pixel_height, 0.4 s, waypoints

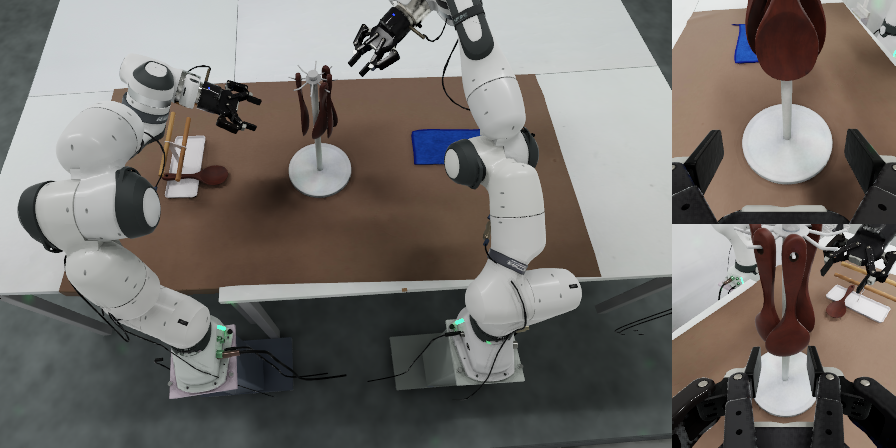R 40 789 833, -70 46 -55, -63 -2 78, 42. L -236 895 766, 88 48 -6, -7 2 -100, 88. Camera 1156, -2 90 43, 100 2 0

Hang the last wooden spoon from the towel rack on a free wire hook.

R358067366500500500499 L223132210501498552500
